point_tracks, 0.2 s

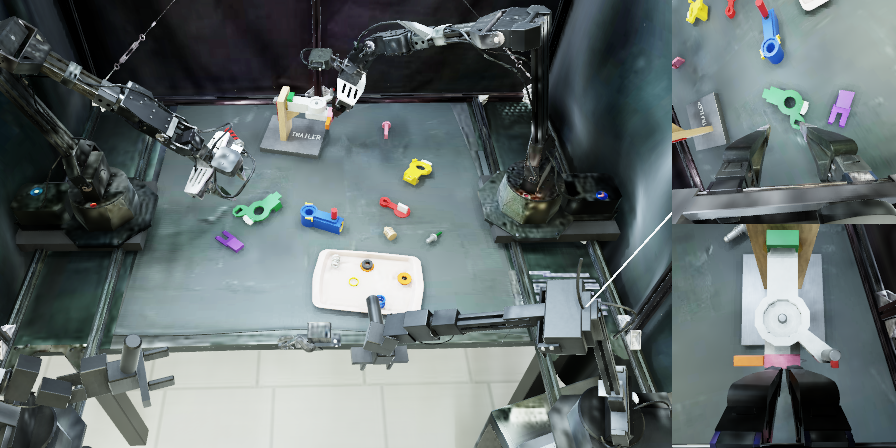R 2 -277 1423, -42 51 75, 20 -75 63, 0. L -222 -85 1290, 52 49 70, -41 86 -30, 44. Camera 1017, 0 -65 -76
0: (359.1, 74.8, 1.334)
1: (335.9, 112.3, 1.417)
2: (337.6, 107.1, 1.430)
10: (197.4, 153.7, 1.206)
11: (228.1, 197.5, 1.280)
12: (241.6, 172.8, 1.299)

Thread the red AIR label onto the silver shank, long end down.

10: (204.2, 163.0, 1.193)
11: (224.0, 210.5, 1.269)
12: (240.9, 187.9, 1.293)
